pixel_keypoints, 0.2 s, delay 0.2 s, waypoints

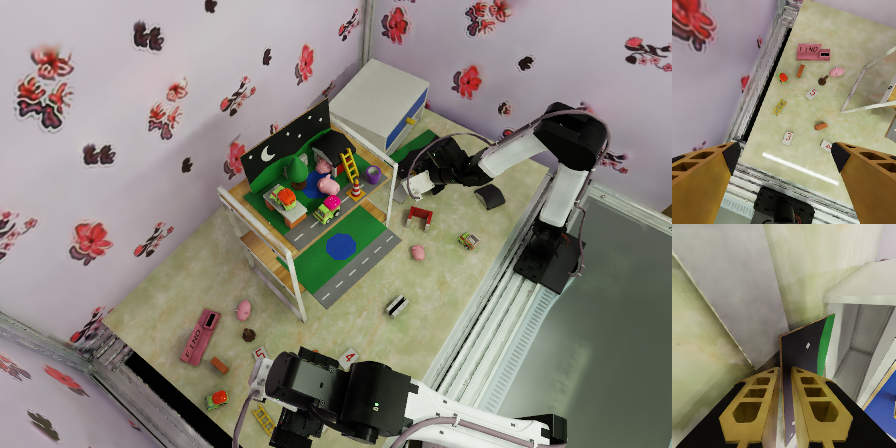R 236 -145 1267, -45 -8 89, -45 -84 -31, 10. L -74 287 707, -48 33 81, 27 -82 50, 93. Camera 1024, 0 -52 -86

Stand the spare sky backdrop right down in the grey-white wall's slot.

R611427495585434495583425498 L489762499467711499445817499
